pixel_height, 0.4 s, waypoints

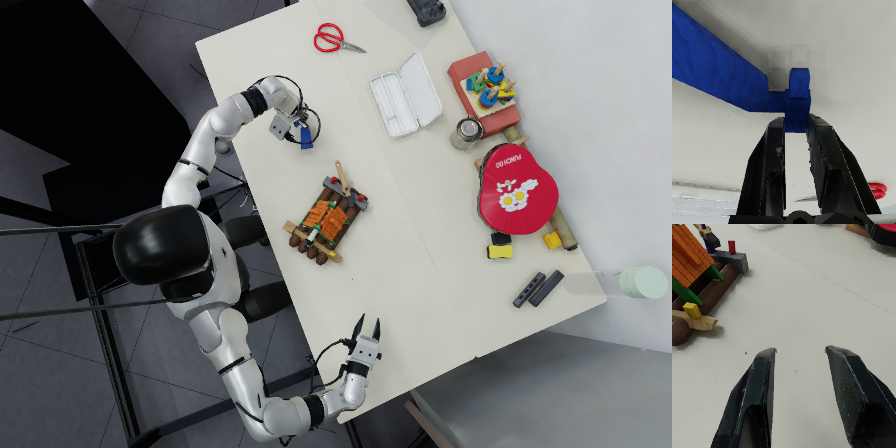R 83 920 -62, 28 37 89, 95 0 -30, 31. L -94 1004 506, 15 96 25, -74 -6 67, 13. Camera 1040, 0 98 19, 100 0 0

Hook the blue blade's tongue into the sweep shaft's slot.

R370320120500500500501 L304117045497500499488
